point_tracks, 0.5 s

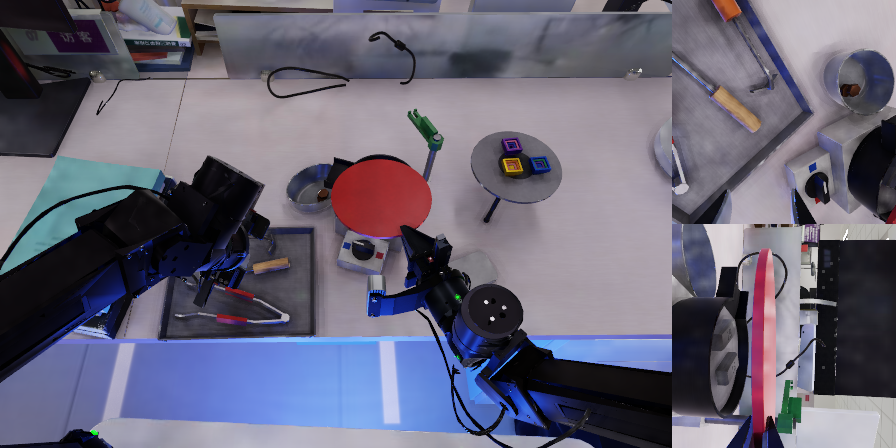R 101 13 653, -39 -74 55, -3 -59 -81, 5. L -119 29 645, 15 4 99, 45 -89 -3, 29. Camera 722, 0 -51 -86
0: (452.3, 304.4, 0.587)
1: (406.5, 238.5, 0.663)
2: (408.1, 228.4, 0.643)
10: (215.5, 244.9, 0.527)
11: (258.3, 228.8, 0.644)
12: (242.5, 260.2, 0.646)

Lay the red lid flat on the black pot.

0: (448.4, 285.8, 0.617)
1: (406.1, 224.0, 0.693)
2: (407.3, 215.8, 0.677)
10: (247.0, 256.4, 0.537)
11: (281.9, 231.7, 0.653)
12: (272.9, 265.8, 0.656)
